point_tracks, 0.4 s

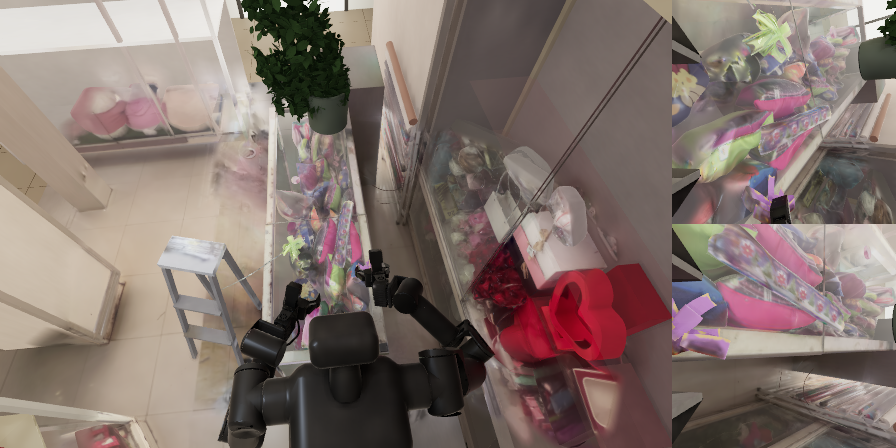R 137 168 1387, -8 -29 95, 99 -12 4, 90. L -107 249 1289, 30 -38 87, 94 28 -20, 85. Camera 1312, -3 -54 -84
0: (376.2, 279.7, 1.272)
1: (356.8, 268.1, 1.384)
2: (384.1, 264.5, 1.389)
10: (293.8, 311.3, 1.184)
11: (320.4, 296.2, 1.278)
12: (294.0, 287.2, 1.299)

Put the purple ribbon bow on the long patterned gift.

0: (375.1, 282.7, 1.300)
1: (356.2, 271.3, 1.412)
2: (382.9, 267.7, 1.418)
10: (293.8, 311.3, 1.184)
11: (320.4, 296.3, 1.278)
12: (293.9, 287.2, 1.300)
